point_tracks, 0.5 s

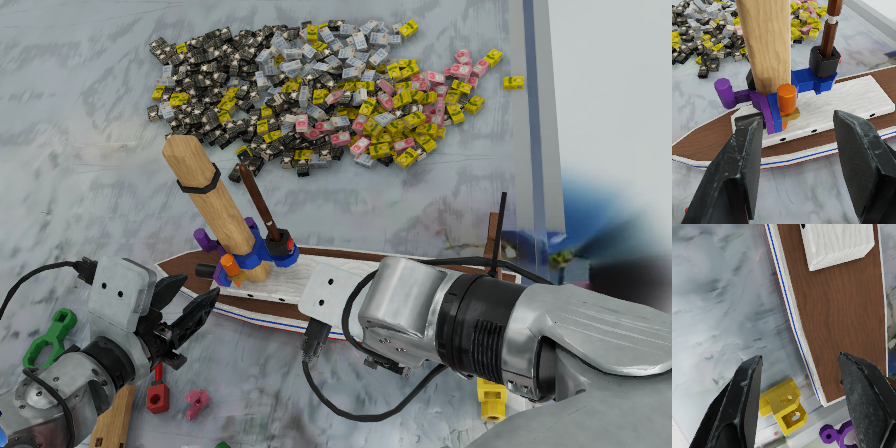R 64 106 663, 8 21 97, 41 -90 16, 41. L -141 65 687, 52 -50 69, 85 33 -41, 37. Camera 717, -21 -55 -81
0: (404.3, 325.2, 0.546)
1: (389.8, 362.6, 0.658)
2: (414.5, 304.5, 0.668)
10: (104.8, 366.2, 0.605)
11: (217.4, 299.9, 0.676)
12: (173.9, 279.0, 0.699)

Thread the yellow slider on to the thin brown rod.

0: (387.2, 313.6, 0.561)
1: (416.1, 380.5, 0.653)
2: (430.3, 318.4, 0.673)
10: (101.9, 368.0, 0.607)
11: (214.3, 302.1, 0.679)
12: (169.9, 280.9, 0.702)
